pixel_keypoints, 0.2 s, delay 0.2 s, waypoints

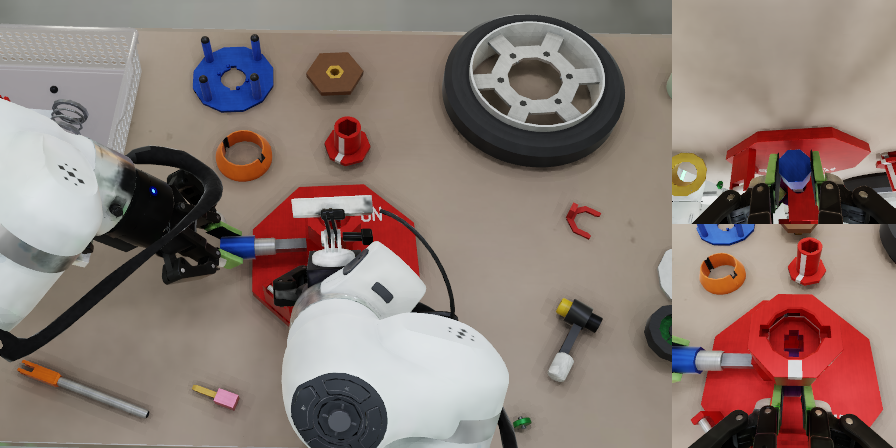R 0 47 886, -1 -28 96, 100 -4 0, 16. L -123 28 906, 62 33 71, -5 -89 46, 27. Camera 861, -1 -47 -88

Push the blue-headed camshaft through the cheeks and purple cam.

R502620500479563500521560500 L315482499395523492396547505
